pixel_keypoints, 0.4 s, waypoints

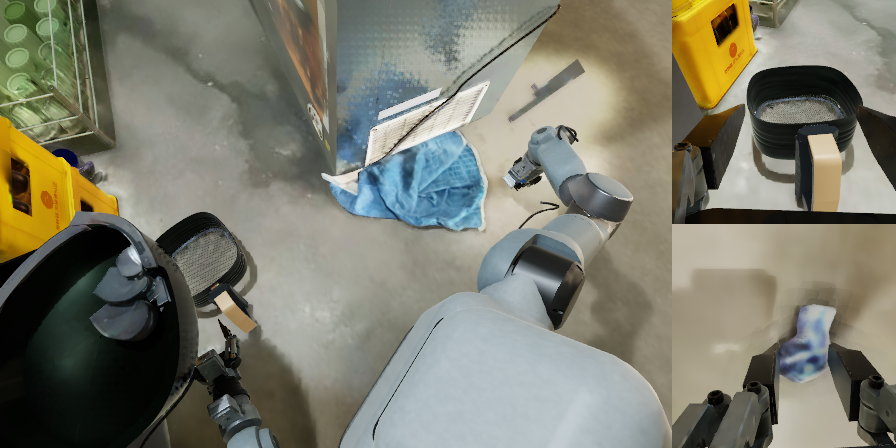R 596 -139 1430, 14 21 97, -56 -79 25, 31. L -289 236 969, -48 -61 64, 85 -50 16, 71. Camera 1333, 0 -30 -95

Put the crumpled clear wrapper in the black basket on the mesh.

R682417420662444429658437422 L387726500387643500353675501
